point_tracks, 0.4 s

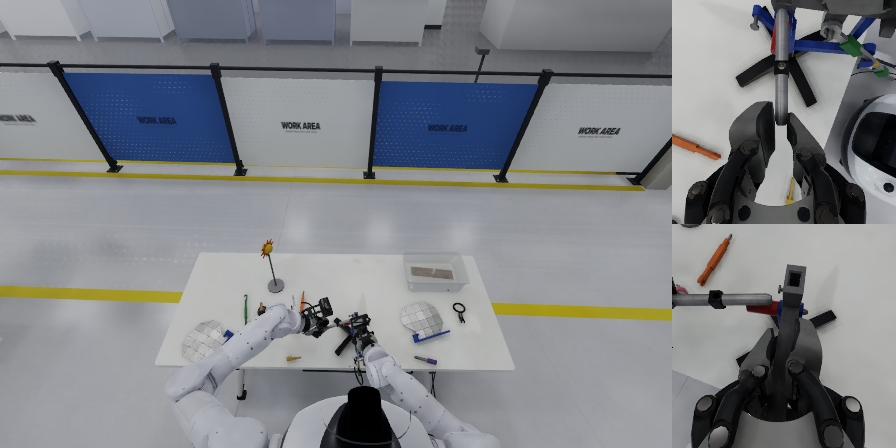R 88 409 1222, -29 -25 92, 94 -23 23, 19. L -39 407 1227, 66 32 68, 34 69 -65, 11. Camera 1323, 0 -70 -71
0: (370.3, 347.2, 1.112)
1: (353.7, 329.9, 1.218)
2: (363.0, 326.8, 1.227)
10: (303.9, 324.2, 1.145)
11: (327.3, 331.0, 1.217)
12: (324.8, 323.9, 1.237)

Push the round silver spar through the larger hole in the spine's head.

0: (370.4, 347.2, 1.112)
1: (355.2, 329.3, 1.220)
2: (361.4, 327.3, 1.226)
10: (304.4, 321.2, 1.149)
11: (327.1, 328.2, 1.222)
12: (325.7, 323.6, 1.236)
